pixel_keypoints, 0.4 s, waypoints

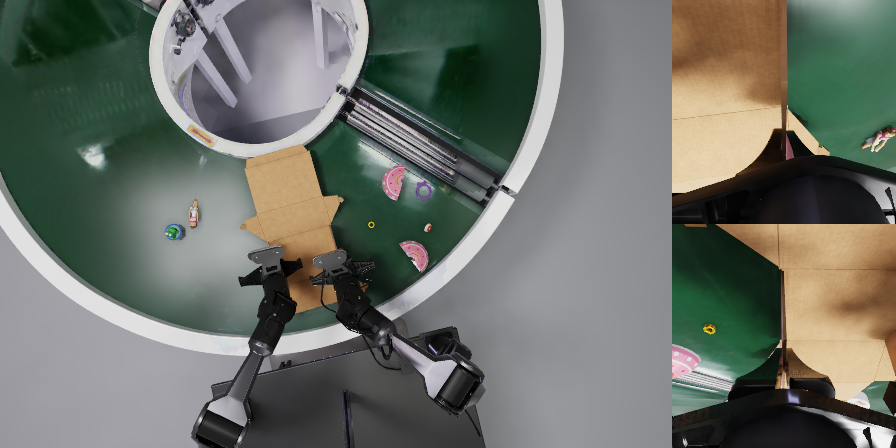R 5 84 1097, -15 -44 89, -96 28 -2, 3. L -167 95 1102, -28 -47 84, -95 26 -17, 3. Camera 1189, 1 -4 -100

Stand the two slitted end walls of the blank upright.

R514585503506549503501551503 L446590499436551499441548498
